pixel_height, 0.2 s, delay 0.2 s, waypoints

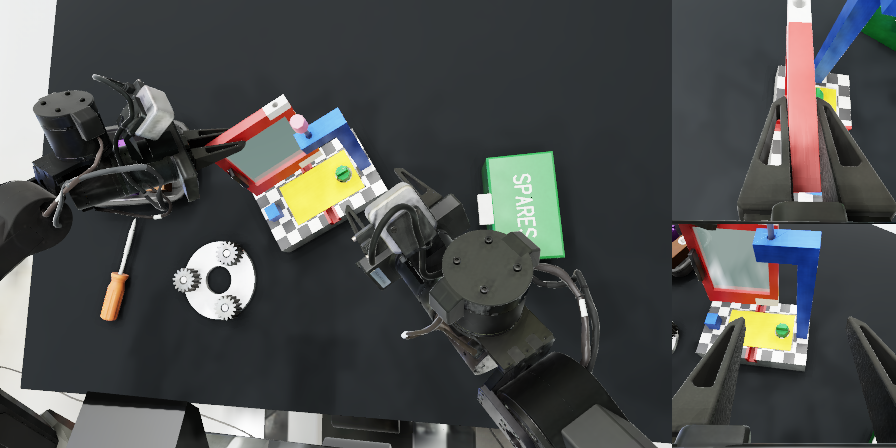R -59 454 83, -55 40 74, 81 3 58, 59. L -255 516 175, 77 51 38, 52 -16 -84, 14. Camera 730, -22 97 11, 98 22 0

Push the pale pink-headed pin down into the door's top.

R317143311505496502501 L253155217502503498486
